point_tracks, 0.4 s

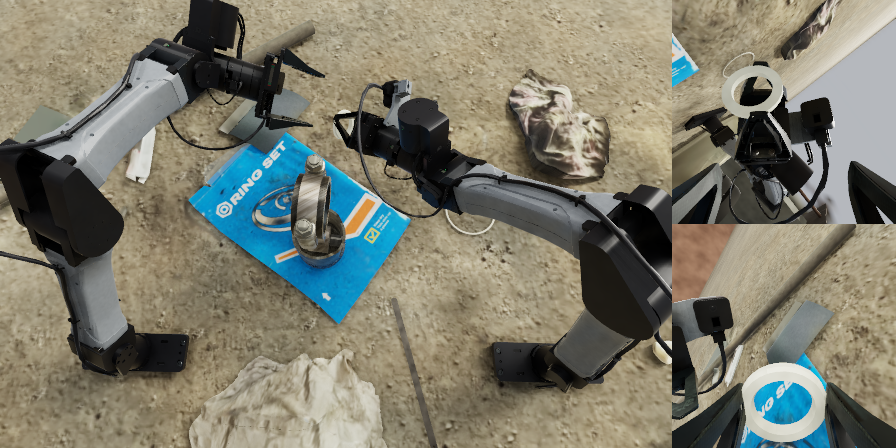R 24 -196 642, -68 -51 52, 64 -5 77, 53. L -45 -220 589, 94 19 27, 28 -90 -35, 82. Camera 717, -2 -30 -95
0: (396.7, 147.2, 0.579)
1: (336.7, 119.1, 0.614)
2: (359.6, 126.0, 0.670)
10: (241.6, 79.1, 0.557)
11: (318.1, 69.6, 0.571)
12: (303.6, 128.5, 0.607)

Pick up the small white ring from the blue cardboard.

0: (401.0, 140.4, 0.554)
1: (344.2, 110.7, 0.596)
2: (354.0, 114.0, 0.622)
10: (244.7, 81.4, 0.564)
11: (320.4, 72.4, 0.576)
12: (305.8, 130.5, 0.609)
